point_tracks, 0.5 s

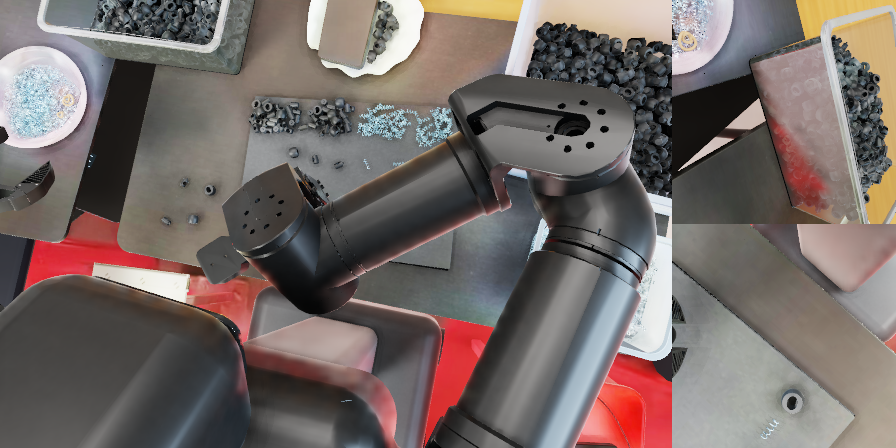R -31 4 819, 15 9 99, -52 -84 15, 16. L -457 -122 823, 55 -63 55, 82 55 -18, 94. Camera 850, -16 -10 -98
0: (298.2, 218.8, 0.701)
1: (321.3, 236.4, 0.816)
2: (309.3, 216.6, 0.821)
10: (-35.9, 191.1, 0.757)
11: (64.1, 164.2, 0.813)
12: (10.5, 125.1, 0.834)

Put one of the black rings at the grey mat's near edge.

0: (309.0, 230.9, 0.712)
1: (329.8, 246.0, 0.827)
2: (320.9, 229.6, 0.832)
